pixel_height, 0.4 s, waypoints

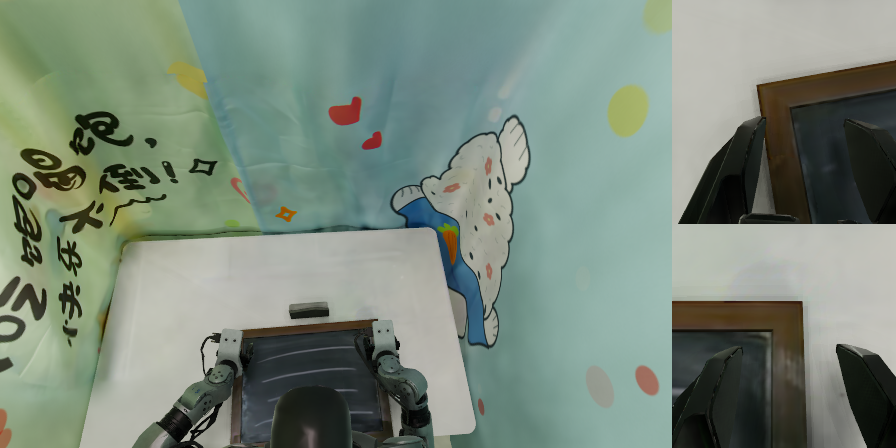R 127 1015 202, -6 73 68, 100 0 8, 51. L -230 1016 176, 8 76 65, 99 1 -13, 45. Camera 1066, 1 88 47, 100 -2 0

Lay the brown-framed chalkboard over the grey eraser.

R378335051500500500499 L235347055507475498501
